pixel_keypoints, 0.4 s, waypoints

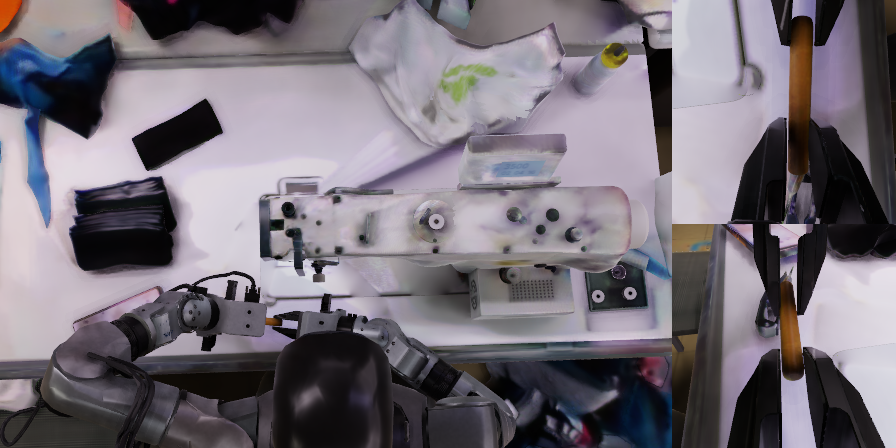R -91 161 1046, -94 -7 34, 13 -98 16, 11. L -148 155 1049, 43 20 88, -11 98 -17, 11. Camera 1104, 0 -15 -99

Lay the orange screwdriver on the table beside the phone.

R514660501442669499447624502 L364633500408651502409632500
